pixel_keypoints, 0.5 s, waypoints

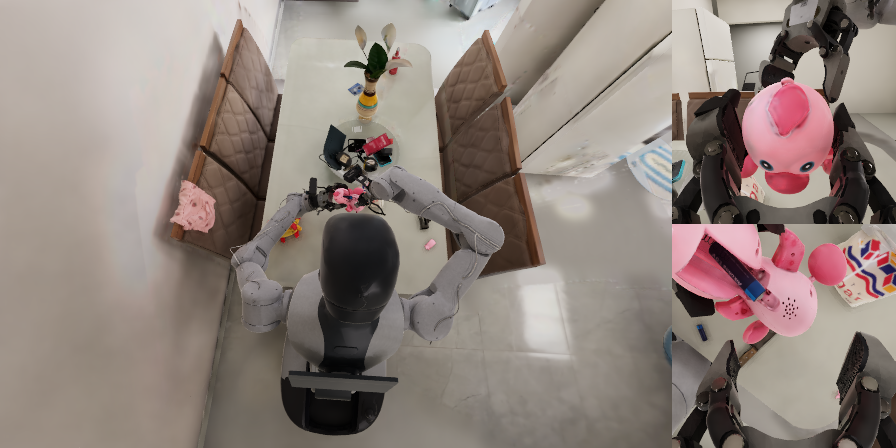R 112 -102 1093, -26 11 96, 73 -63 27, 89. L 37 -113 1102, 89 -13 -43, -1 95 -32, 69. Camera 1272, 2 -34 -94

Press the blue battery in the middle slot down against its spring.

R547447530518464519549464527 L484466500509467506509450494
